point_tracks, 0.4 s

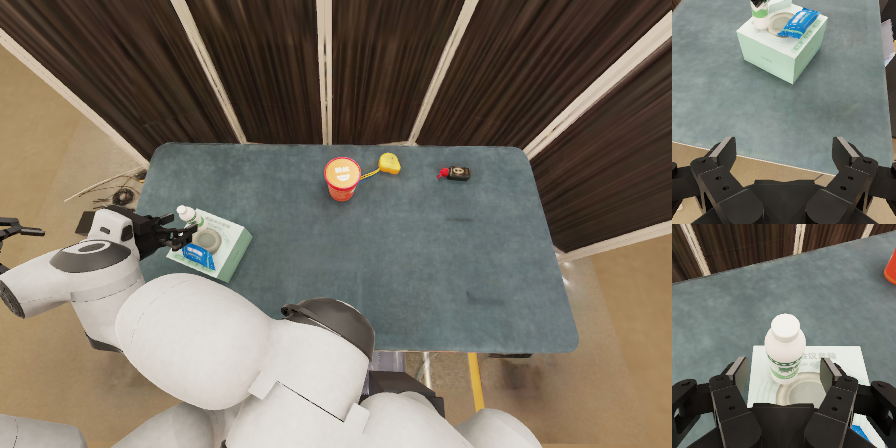R -402 -2 693, 25 -35 90, 93 35 -13, 64. L -701 65 626, 63 16 76, 19 92 -35, 85. Camera 833, 1 -35 -94
0: (138.5, 242.2, 0.585)
1: (167.4, 217.7, 0.699)
2: (195.0, 229.0, 0.688)
10: (-51.6, 247.2, 0.535)
11: (32.6, 273.9, 0.608)
12: (41.5, 231.1, 0.644)

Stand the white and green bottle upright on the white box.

0: (112.2, 254.8, 0.532)
1: (147.8, 225.6, 0.646)
2: (177.6, 237.9, 0.635)
10: (-51.6, 247.2, 0.535)
11: (32.6, 273.8, 0.608)
12: (41.5, 231.1, 0.644)
